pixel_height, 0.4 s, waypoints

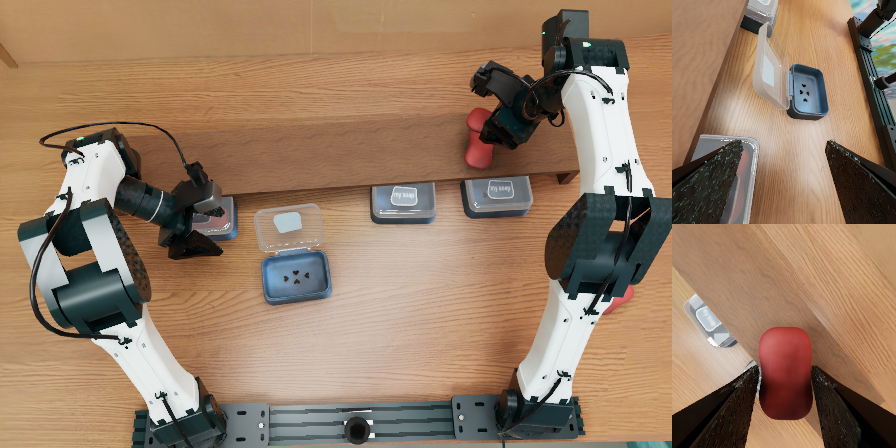R 272 750 464, -29 94 20, 59 1 81, 50. L -214 809 292, 73 67 -13, 12 -32 -94, 81. Camera 903, -1 94 35, 100 1 0

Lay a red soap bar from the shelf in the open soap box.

R432166152499473501496 L216231094500500500499
